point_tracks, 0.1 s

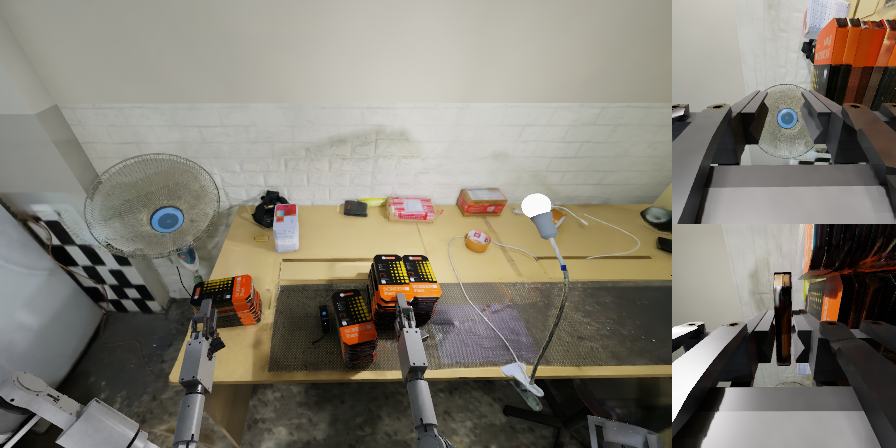R 184 224 836, 0 -63 78, -4 78 63, 15. L -351 237 806, -17 -65 74, 5 74 67, 34. Base. Camera 920, 0 -76 -65
0: (408.2, 341.2, 0.743)
1: (401.0, 298.2, 0.825)
2: (398.9, 305.7, 0.847)
10: (201.8, 351.7, 0.717)
11: (212.6, 314.7, 0.824)
12: (206.0, 304.1, 0.788)
base: (0.000, 0.000, 0.000)

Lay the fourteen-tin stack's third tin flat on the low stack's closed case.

0: (405.7, 342.7, 0.749)
1: (398.4, 301.5, 0.837)
2: (397.2, 305.7, 0.849)
10: (201.8, 351.7, 0.717)
11: (212.7, 314.8, 0.824)
12: (205.9, 304.0, 0.788)
